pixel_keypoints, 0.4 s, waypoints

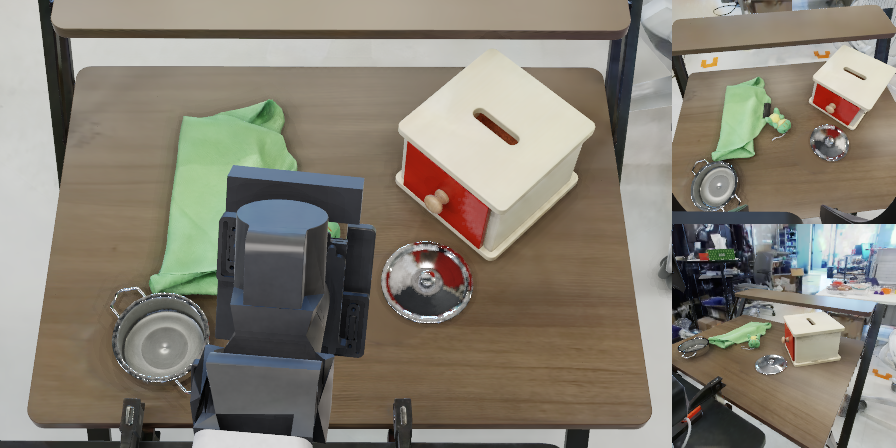R -30 63 894, 7 -34 94, 99 10 -4, 62. Camera 1056, 0 -50 -87

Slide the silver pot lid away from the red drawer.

R491683616483580603560611596
